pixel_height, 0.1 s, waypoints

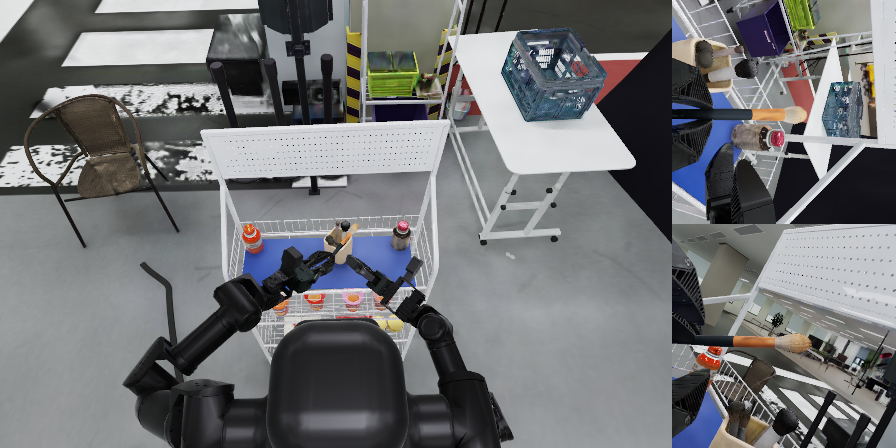R 17 1056 605, -72 0 70, 32 89 34, 53. L -39 1065 613, 65 37 67, 72 0 -70, 10. Camera 1277, -2 82 57, 100 2 0

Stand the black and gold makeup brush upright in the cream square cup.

R348255221501500499481 L331257211499500501490
